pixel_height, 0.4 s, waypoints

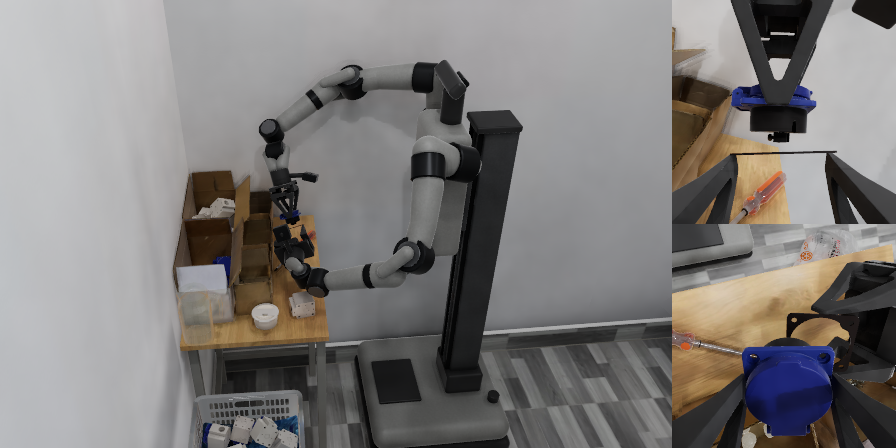R -136 1068 1618, 25 87 -43, -15 -41 -90, 49. L -123 1101 1568, -4 -15 99, 94 -34 -1, 56. Camera 1247, 0 56 83, 100 0 0

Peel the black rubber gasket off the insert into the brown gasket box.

R290213164512497504458 L296233139502498490497
